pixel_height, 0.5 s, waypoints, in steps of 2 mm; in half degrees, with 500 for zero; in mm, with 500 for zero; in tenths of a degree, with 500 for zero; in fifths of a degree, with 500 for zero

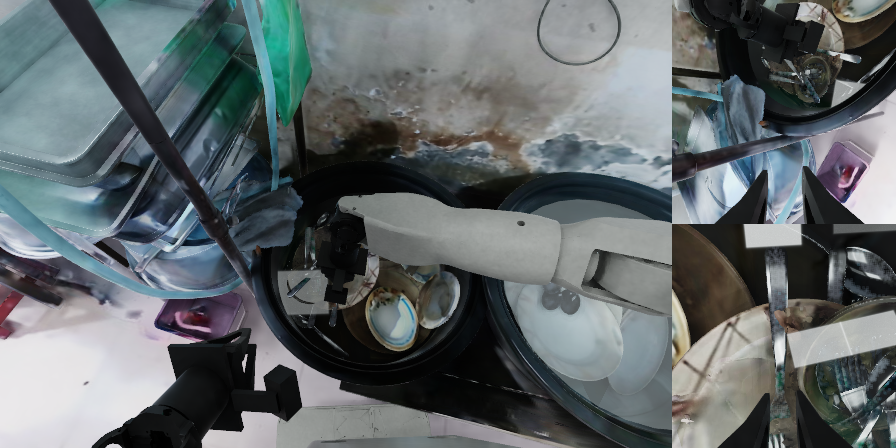R 8 726 266, -9 98 -19, -98 -5 18, 16. L -119 457 81, 23 71 67, 14 66 -74, 21. Base. Head -3 60. Camera 1511, 0 87 49, 100 0 0

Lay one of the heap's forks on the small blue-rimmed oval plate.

R337280390501500505499 L245342527500500500501 B500500500
